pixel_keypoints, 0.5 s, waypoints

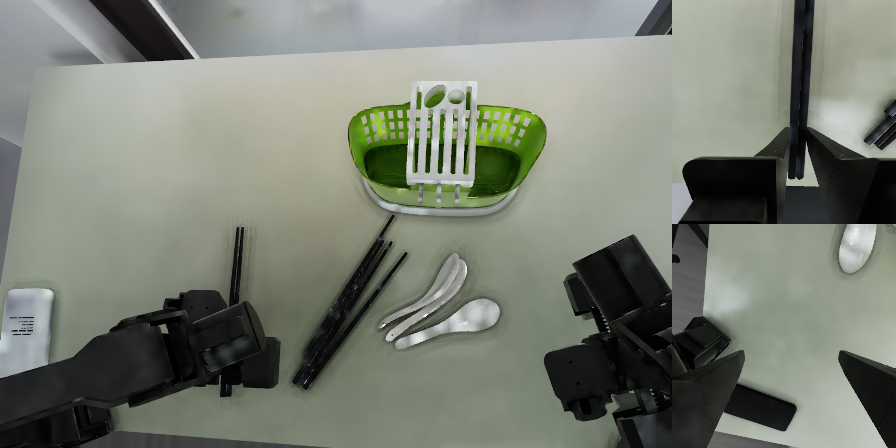R 308 151 608, 17 24 96, -25 -93 27, 86. L -154 190 743, 15 23 96, 99 0 -16, 12. Camera 775, -16 -22 -96

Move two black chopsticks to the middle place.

R808696500786767500750629500 L364704541406703536388701534
